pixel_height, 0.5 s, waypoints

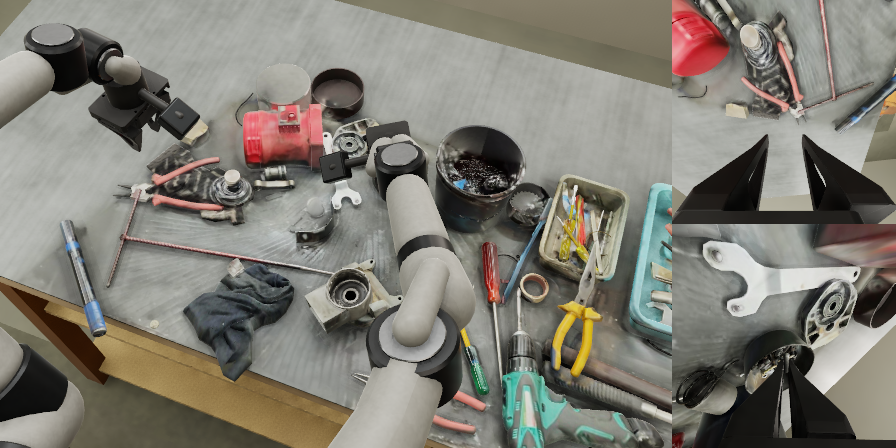R 89 905 650, 7 90 44, -18 -42 89, 6. L -290 811 642, 0 100 -1, -51 -1 -86, 41. Camera 947, 0 86 51, 100 0 0

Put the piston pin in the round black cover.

R394166041502500500512 L144135137500500500501
